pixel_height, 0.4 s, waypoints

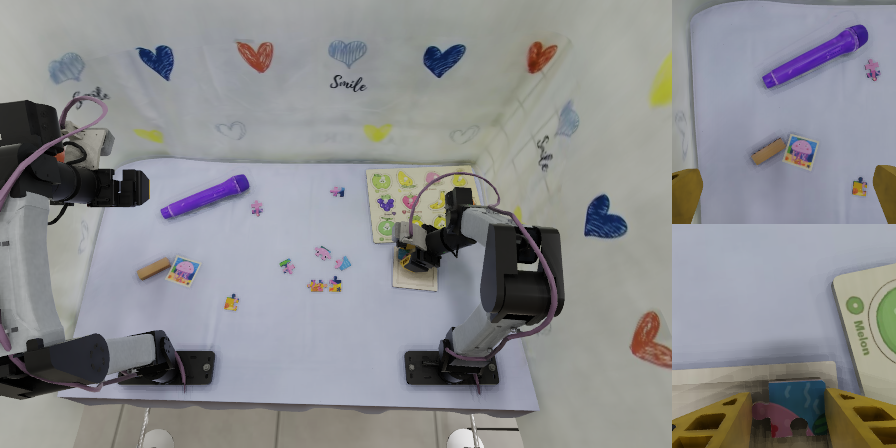R 184 884 379, -59 80 6, 12 2 99, 38. L -399 599 381, 0 89 47, 100 -1 1, 94. Camera 907, 1 89 46, 100 -1 0

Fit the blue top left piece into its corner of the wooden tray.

R405255023501500500495 L113190308
